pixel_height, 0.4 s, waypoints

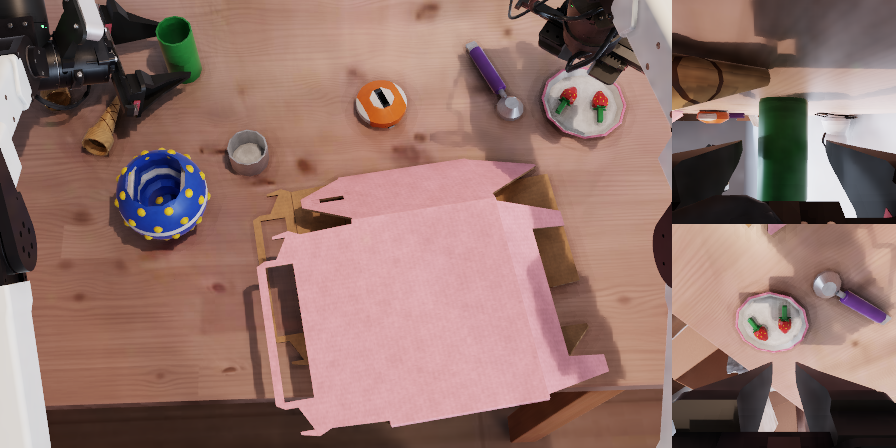R 285 767 524, 21 95 25, -80 2 59, 20. L -205 841 587, 87 34 36, -38 2 92, 74. Camera 885, 0 92 39, 100 0 0

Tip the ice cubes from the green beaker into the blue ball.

R582062117500500500499 L183052038500500501460
